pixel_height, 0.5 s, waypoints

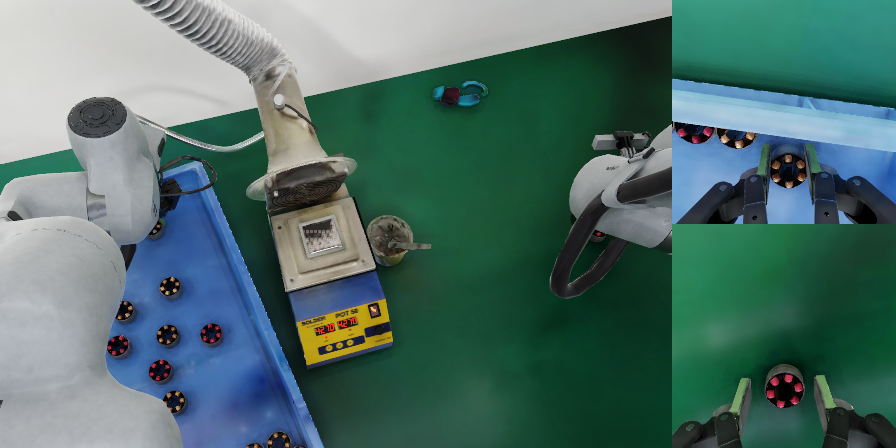R 452 871 505, -2 99 17, 100 0 8, 60. L -323 871 515, -11 98 14, 82 1 58, 34. Camera 893, 0 86 51, 100 0 0

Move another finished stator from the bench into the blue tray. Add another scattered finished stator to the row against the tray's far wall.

R598229022500500500499 L156235029505500502510
